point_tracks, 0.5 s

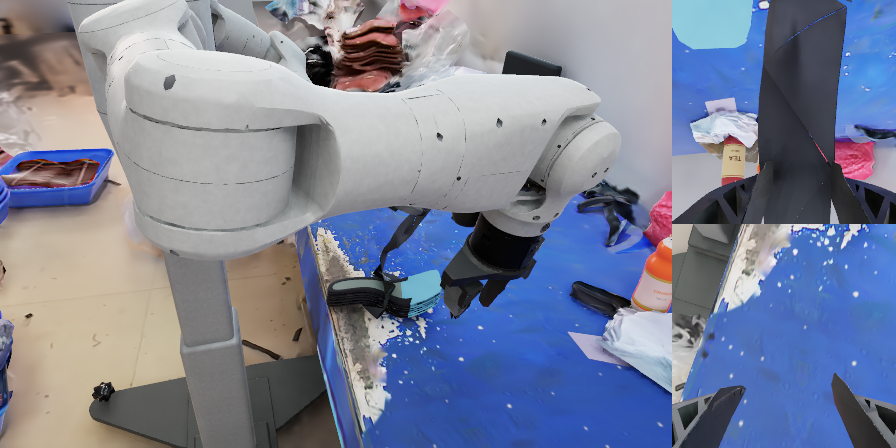R 176 108 619, -9 73 67, 86 -28 42, 55. L 169 -30 940, 81 52 26, 9 -55 83, 33. Camera 683, 0 -84 -54
0: (500.9, 241.2, 0.538)
1: (448.9, 316.5, 0.603)
2: (491.6, 296.2, 0.635)
10: (373.3, 176.0, 0.909)
11: (420.5, 202.1, 0.962)
12: (422.0, 216.1, 0.918)

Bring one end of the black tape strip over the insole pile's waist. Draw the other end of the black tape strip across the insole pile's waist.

0: (514.4, 251.4, 0.513)
1: (455.5, 324.7, 0.582)
2: (503.5, 306.6, 0.610)
10: (368.9, 204.3, 0.852)
11: (414.9, 247.6, 0.877)
12: (409.1, 255.2, 0.869)
